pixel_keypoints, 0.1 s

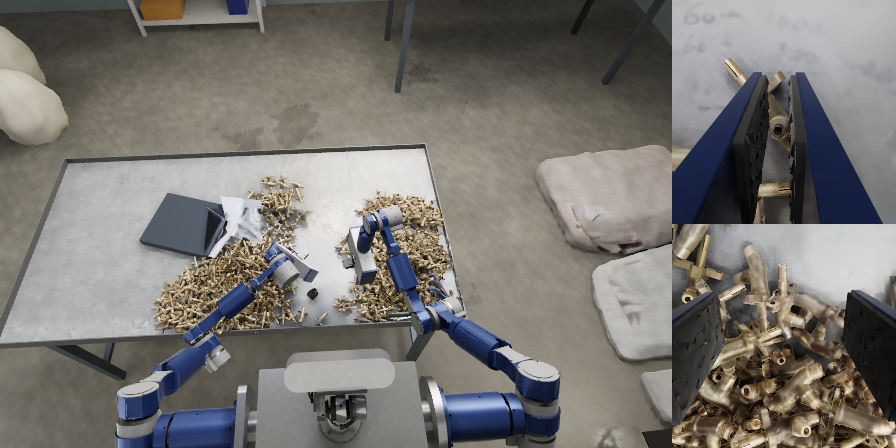R 68 162 1323, -6 53 84, -23 -83 51, 56. L -109 146 1394, 20 20 96, 80 53 -28, 8. Camera 1286, 0 -54 -84

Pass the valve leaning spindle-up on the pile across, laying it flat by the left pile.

R525549500524592498518557502 L458558499471566500466562498
